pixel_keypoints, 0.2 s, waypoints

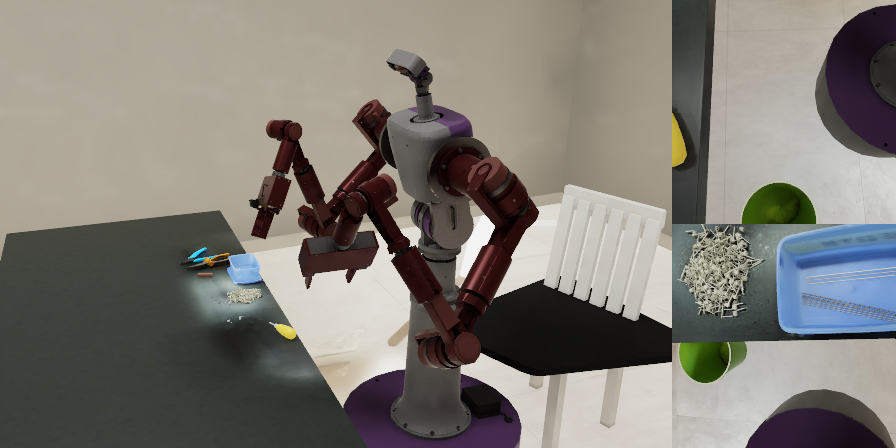R -210 24 1938, -31 95 -6, -30 -4 95, 92. L -18 129 1640, -19 56 80, 95 -11 30, 92. Base. Camera 820, 0 -94 -34

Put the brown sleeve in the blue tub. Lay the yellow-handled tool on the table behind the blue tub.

R438452500 L502542500 B509500500
